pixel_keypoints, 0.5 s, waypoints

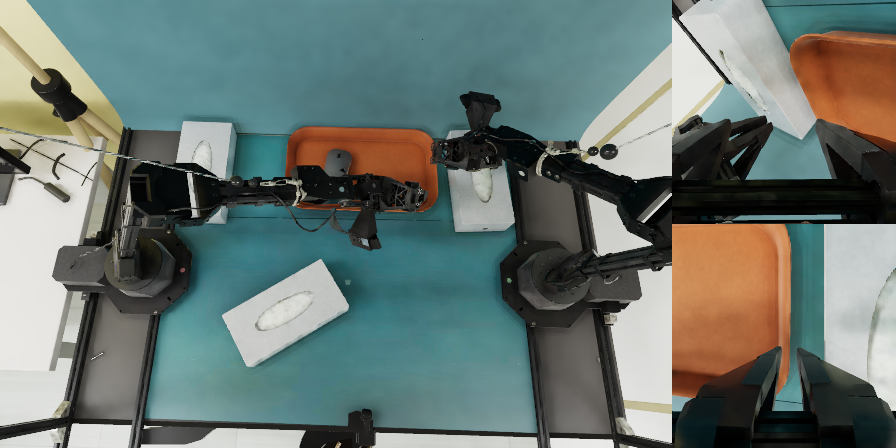R 269 -143 1015, -18 6 98, 98 6 18, 11. L 167 -67 967, 73 -1 68, -67 -19 72, 65. Camera 1021, 0 -33 -95

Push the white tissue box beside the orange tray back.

R616406545598423544608424538 L525466475548465476576474481
